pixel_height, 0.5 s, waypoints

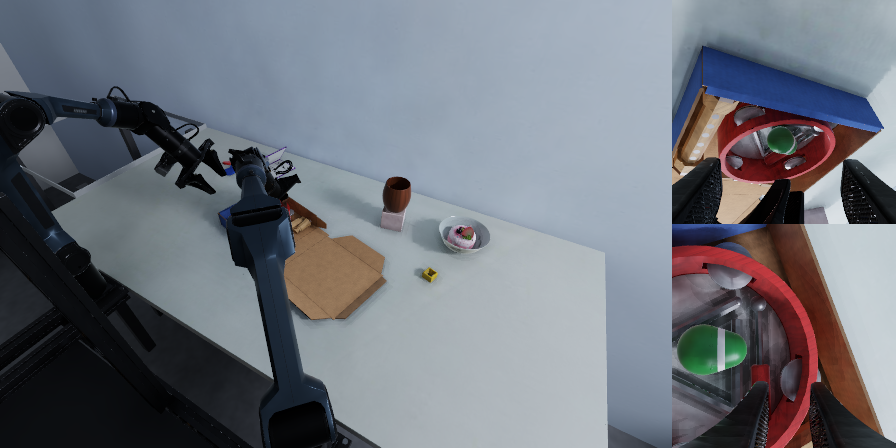R -158 589 734, 15 87 47, 88 -33 34, 20. L -328 530 758, 51 86 6, 25 -21 95, 61. Camera 657, 0 67 74, 100 0 0

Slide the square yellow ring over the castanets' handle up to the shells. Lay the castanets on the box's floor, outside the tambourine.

R351209092491558518499 L220168115538562530501
